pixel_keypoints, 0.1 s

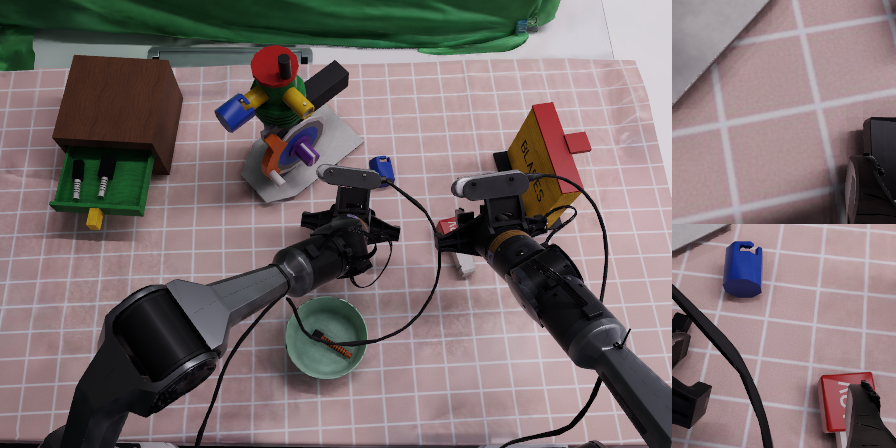R 190 -12 844, -13 -32 94, 98 -17 8, 30. L 28 -11 960, 8 -19 98, 99 15 -6, 13. Camera 912, 1 -37 -93

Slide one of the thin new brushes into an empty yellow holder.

R671525495621483495653475495 L514519507525498506512495506
